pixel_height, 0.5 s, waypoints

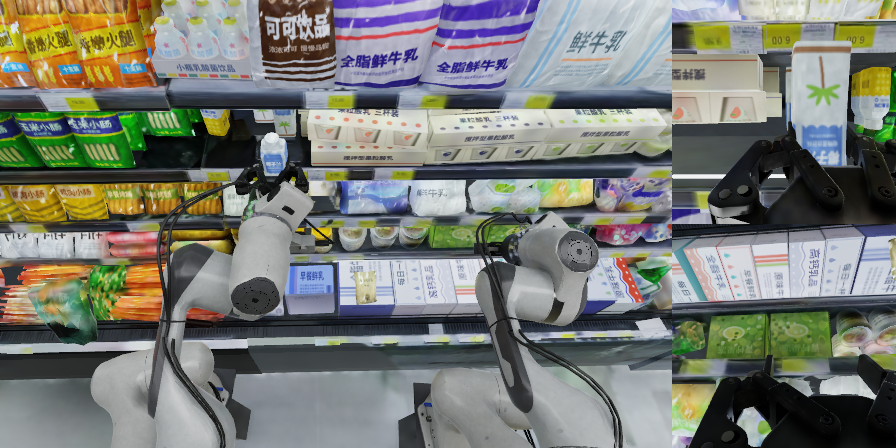R 428 857 457, 4 88 48, -100 2 4, 87. L -116 604 523, -3 26 97, -100 -1 -3, 49. Camera 1462, 1 85 52, 100 -2 0

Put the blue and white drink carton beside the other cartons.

L278135855500500500460
